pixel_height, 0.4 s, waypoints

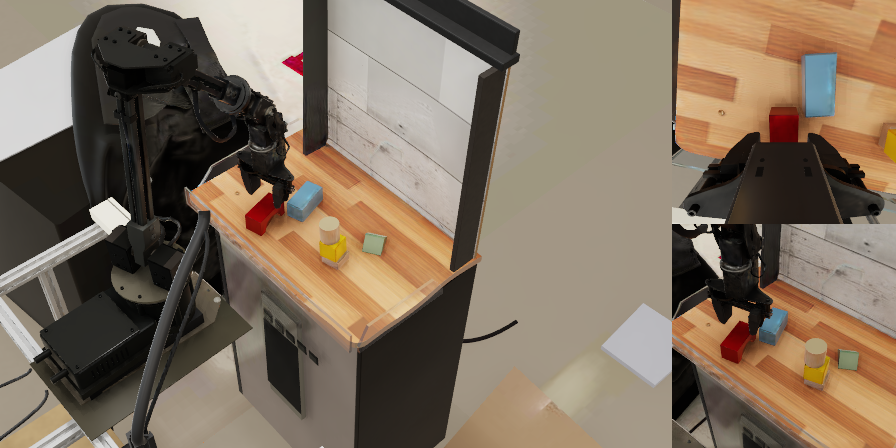R -102 923 925, 1 100 2, 83 0 -56, 45. Camera 980, 0 73 68, 100 0 0

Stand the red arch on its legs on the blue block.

R266195053499499501501
